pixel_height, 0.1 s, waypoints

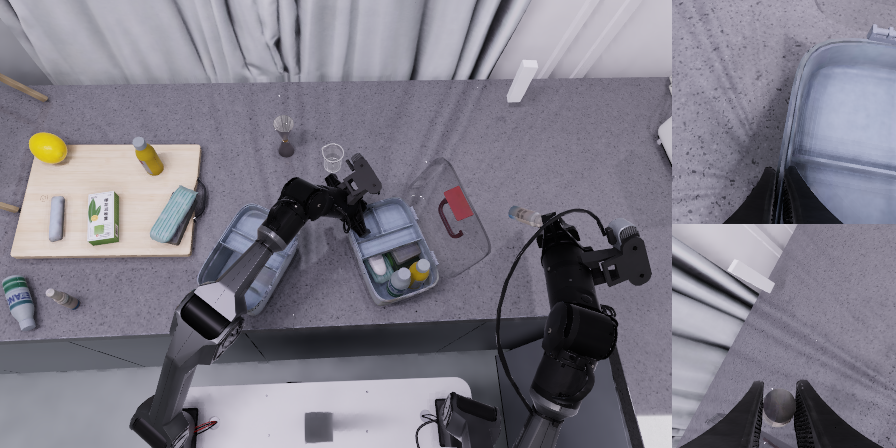R 369 680 280, 24 50 83, 49 67 -55, 16. L 92 924 422, 52 80 29, 48 0 -88, 5. Camera 1013, 3 92 38, 100 -4 0

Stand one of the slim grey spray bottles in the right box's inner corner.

R488233309495467513484 L363207089500500500495
